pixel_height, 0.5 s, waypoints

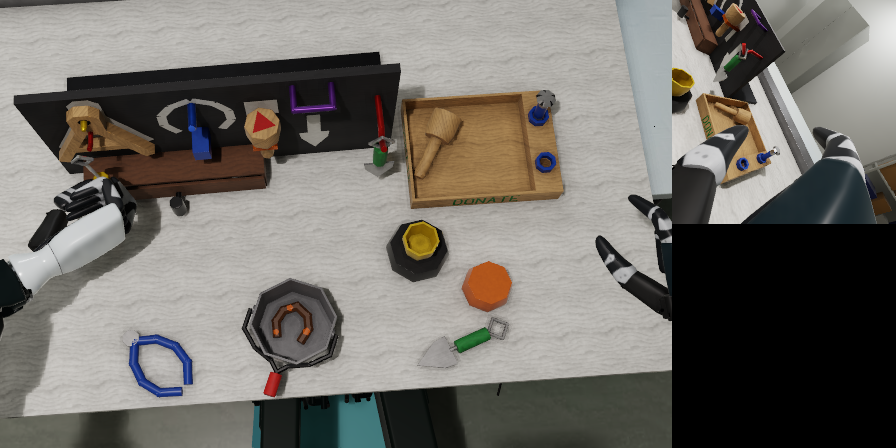R 326 973 314, -68 14 72, 37 -78 50, 57, tips -5 53 202, 1 123 199, -12 80 139, -35 88 135, -57 99 133. L -305 1094 405, -9 36 93, 100 1 9, 19, tips -15 88 186, -7 160 172, 5 111 123, 28 117 119, 51 127 115. Camera 1231, 0 95 30, 100 0 0

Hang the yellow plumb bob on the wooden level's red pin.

R619219258500500500504t500501500i500499500r500500500 L103181138500508509481t500500500i500501500
